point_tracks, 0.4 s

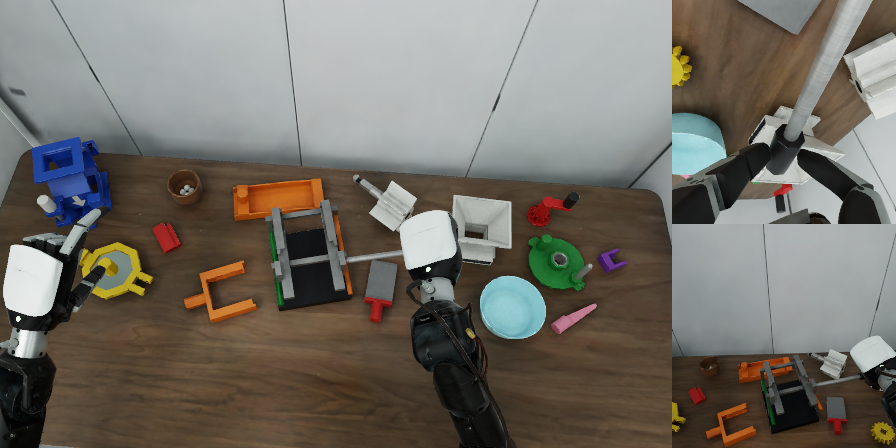R 163 42 952, 41 8 91, -38 -89 26, 19, tips -1 136 179, -6 173 175, -16 123 108, -30 128 112, -51 130 118. L -351 33 829, 51 -30 81, 29 -82 -49, 98, tips 56 99 169, 52 221 158, 39 129 100, 54 131 101, 76 130 103. Camera 1005, 0 -44 -90
0: (409.5, 245.0, 0.843)
1: (434.4, 258.2, 0.947)
2: (424.9, 238.3, 0.957)
3: (-0.001, 0.136, 0.179)
4: (-0.006, 0.173, 0.175)
5: (-0.016, 0.123, 0.108)
6: (-0.030, 0.128, 0.112)
7: (-0.051, 0.130, 0.118)
10: (29.5, 275.5, 0.732)
11: (108.9, 213.6, 0.800)
12: (102.4, 275.7, 0.858)
13: (0.056, 0.099, 0.169)
14: (0.052, 0.221, 0.158)
15: (0.039, 0.129, 0.100)
16: (0.054, 0.131, 0.101)
17: (0.076, 0.130, 0.103)

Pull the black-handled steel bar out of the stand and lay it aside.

0: (416.4, 243.1, 0.842)
1: (437.6, 251.0, 0.948)
2: (432.6, 240.7, 0.953)
3: (-0.002, 0.136, 0.179)
10: (29.1, 275.4, 0.732)
11: (108.7, 213.5, 0.800)
12: (102.2, 275.6, 0.858)
